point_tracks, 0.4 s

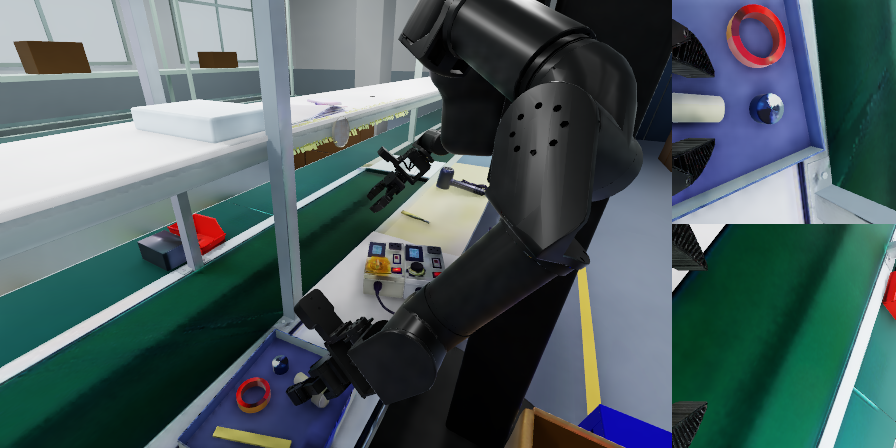R 121 -67 1221, -70 64 32, -1 -46 89, 105. L -60 310 636, -48 52 71, 63 -36 69, 55. Camera 595, 0 -89 -46
0: (391.8, 184.8, 1.182)
1: (369.6, 213.5, 1.165)
2: (366.3, 199.8, 1.277)
10: (334.6, 369.3, 0.551)
11: (318.3, 368.8, 0.662)
12: (291.9, 395.0, 0.611)

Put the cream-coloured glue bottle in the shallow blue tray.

0: (391.7, 184.8, 1.182)
1: (369.6, 213.5, 1.165)
2: (366.3, 199.8, 1.276)
10: (335.2, 364.9, 0.550)
11: (318.9, 364.3, 0.661)
12: (291.3, 391.3, 0.608)
